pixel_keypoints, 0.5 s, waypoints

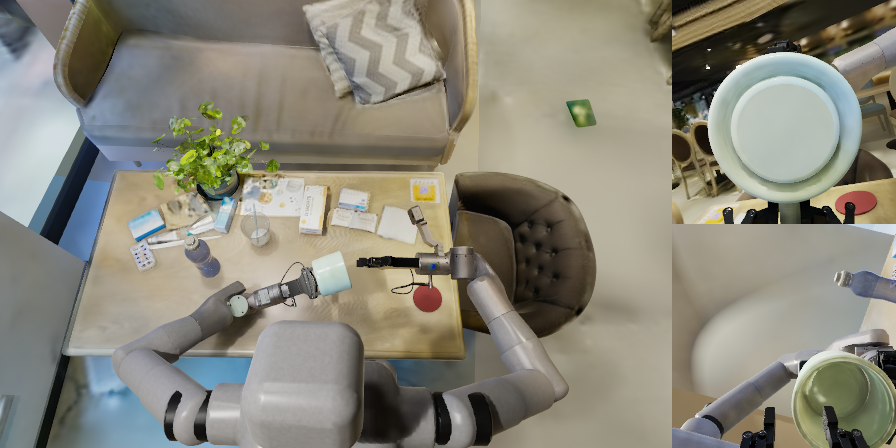R 71 96 1041, -100 -3 -9, -10 20 97, 39. L -23 145 1138, 93 -33 -17, 30 94 -16, 16. Camera 1275, -2 -43 -90

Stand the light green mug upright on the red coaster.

R561566488514565496512568490 L452599500493584501491574499
